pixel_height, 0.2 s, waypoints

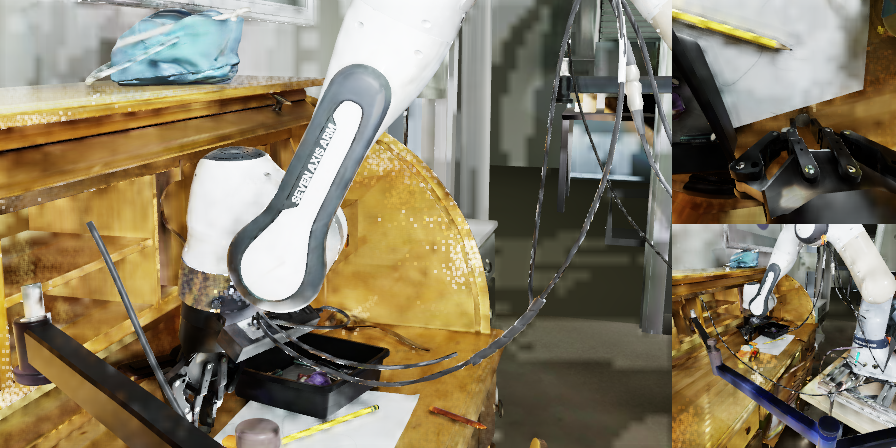R -169 450 956, -17 98 12, -58 0 -81, 23. Camera 468, 0 21 98, 100 0 0

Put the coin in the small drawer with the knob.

R208388064500501500477
